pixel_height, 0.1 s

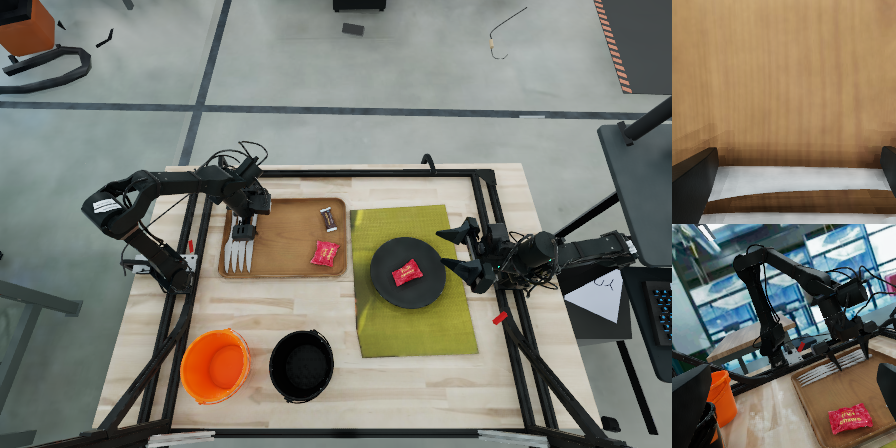R 228 682 271, -98 -15 16, 9 37 93, 80. L -266 902 451, 18 98 1, -1 1 -100, 79. Camera 919, -2 90 44, 100 2 0

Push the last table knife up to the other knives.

R443247236 L255221016500500500501
